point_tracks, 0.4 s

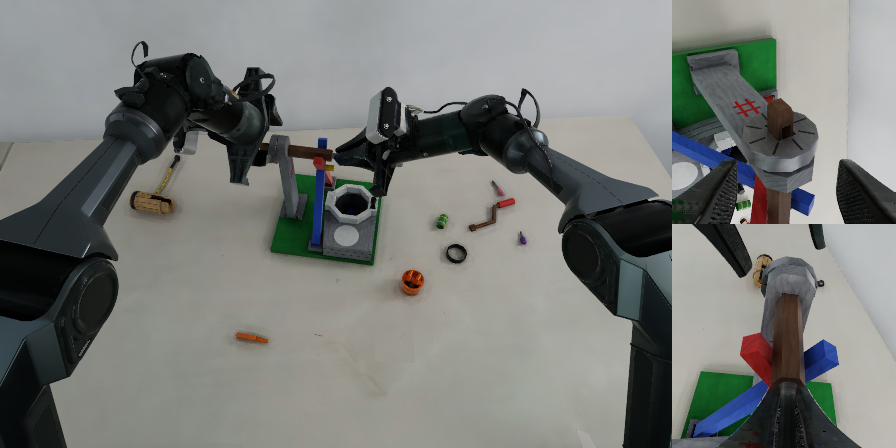R 13 -111 718, -86 10 50, 15 -89 44, 10. L -102 -130 694, 32 10 94, 14 -99 6, 55. Camera 714, 0 -56 -83
0: (414.7, 140.2, 0.658)
1: (342.6, 162.6, 0.712)
2: (345.1, 147.5, 0.724)
10: (227.8, 114.7, 0.581)
11: (273.9, 116.8, 0.696)
12: (266.8, 164.2, 0.691)

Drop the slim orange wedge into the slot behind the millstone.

0: (414.7, 140.2, 0.658)
1: (343.0, 160.1, 0.714)
2: (344.7, 149.9, 0.722)
10: (203.0, 135.8, 0.562)
11: (252.1, 156.9, 0.676)
12: (247.1, 182.0, 0.668)
